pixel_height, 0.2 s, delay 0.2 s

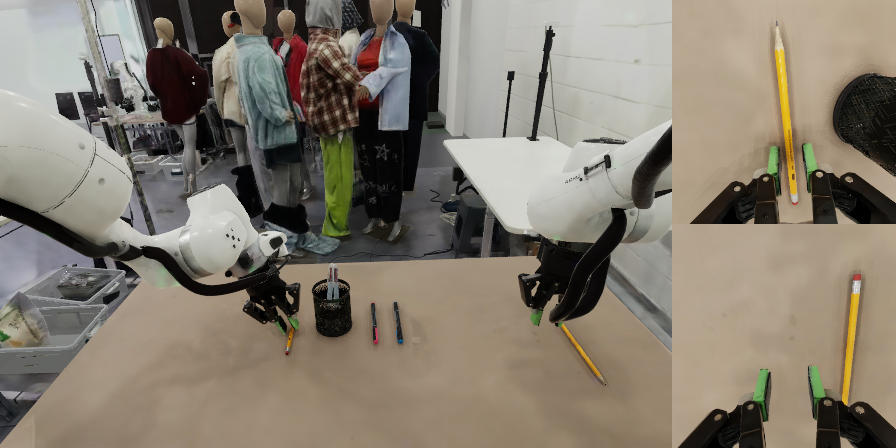R 371 512 603, -9 100 0, 99 9 -5, 31. L -140 559 680, 35 94 -1, 94 -35 -4, 19. Camera 579, -3 43 90, 100 7 0

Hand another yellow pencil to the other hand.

R568320055500500493499 L278305075500500500499
